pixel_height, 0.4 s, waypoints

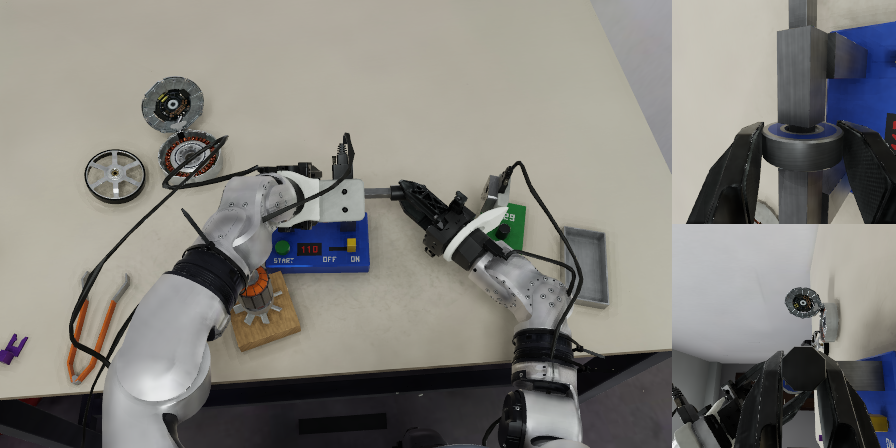R 90 583 384, -68 0 74, 0 100 0, 19. L -25 583 379, 34 77 54, 1 57 -82, 42. Camera 687, 0 87 50, 100 0 0

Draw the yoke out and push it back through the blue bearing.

R385192103500500500496 L318194104499501501458
